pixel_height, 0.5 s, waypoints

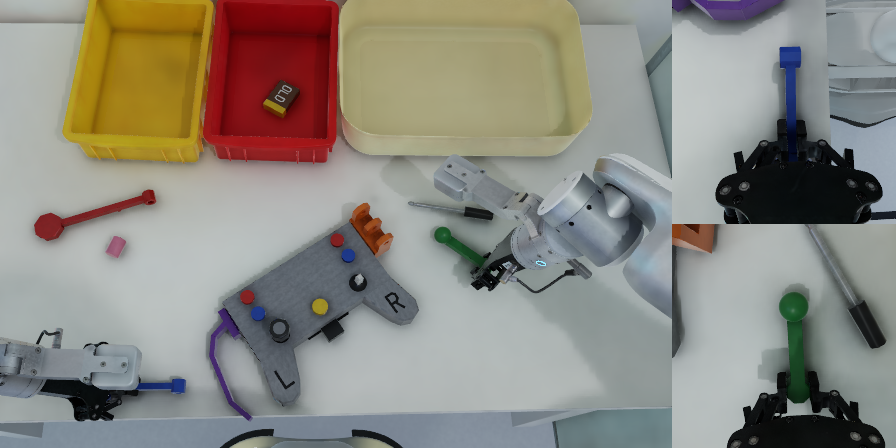R 232 839 273, -15 98 13, 64 0 76, 20. L -230 841 112, 52 85 0, 0 -1 -100, 7. Camera 857, 3 93 37, 100 -3 0

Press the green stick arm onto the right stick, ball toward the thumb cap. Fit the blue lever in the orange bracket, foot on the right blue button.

R494256059500499500480 L119381056500500500493
